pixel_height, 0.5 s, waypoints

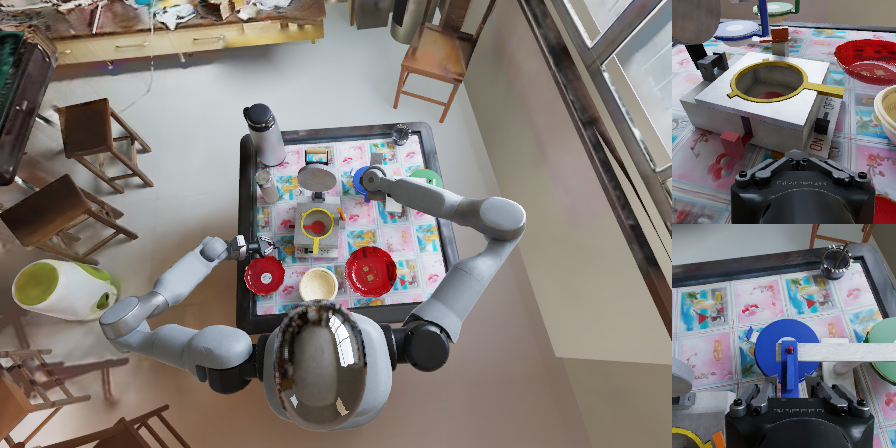R 130 1131 586, 5 89 45, 100 0 -9, 32. L -219 1290 380, 76 59 27, 32 3 -95, 0. Camera 1361, 0 94 34, 100 0 0

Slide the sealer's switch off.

R371181230500500500501 L290255058501481487500
